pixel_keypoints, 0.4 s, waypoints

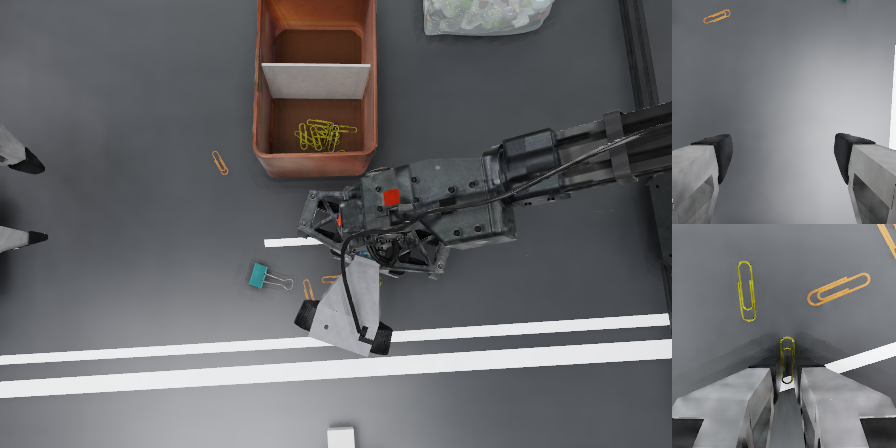R 38 29 712, -1 20 98, -95 -30 5, 5. L -264 -20 544, 49 12 86, 14 97 -22, 56. Camera 714, 1 -21 -98

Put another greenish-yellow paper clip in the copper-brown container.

R540424334542477364522471363 L096427500200534499198401501
